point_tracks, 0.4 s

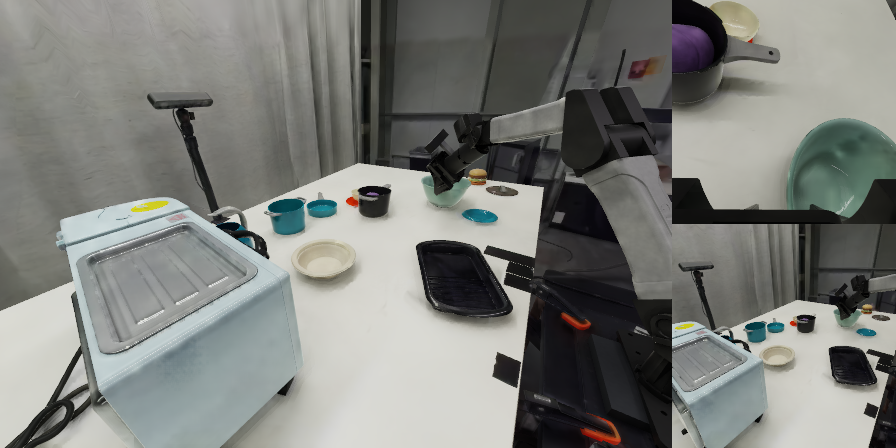R 351 -118 846, -35 32 88, 62 -62 47, 44. Camera 388, -5 -89 -46
0: (470.1, 170.5, 0.740)
1: (436.7, 194.2, 0.831)
2: (445.0, 183.4, 0.861)

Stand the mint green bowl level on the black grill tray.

0: (466.0, 173.5, 0.760)
1: (433.6, 195.8, 0.851)
2: (441.8, 185.0, 0.881)
